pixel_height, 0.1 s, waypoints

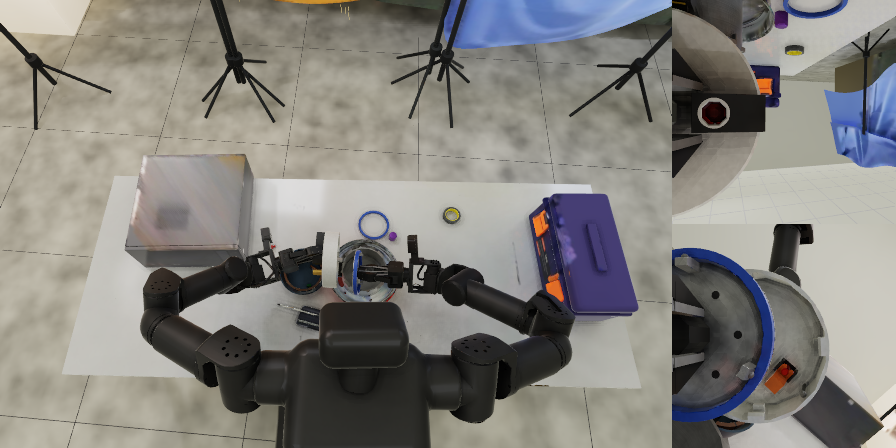R 82 1195 333, -98 15 11, 18 73 66, 28. L -59 1201 401, 96 -2 29, -2 -100 0, 34. Camera 1404, 0 92 38, 100 0 0

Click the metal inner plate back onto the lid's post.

R360263206504497509472 L318252203500500500466
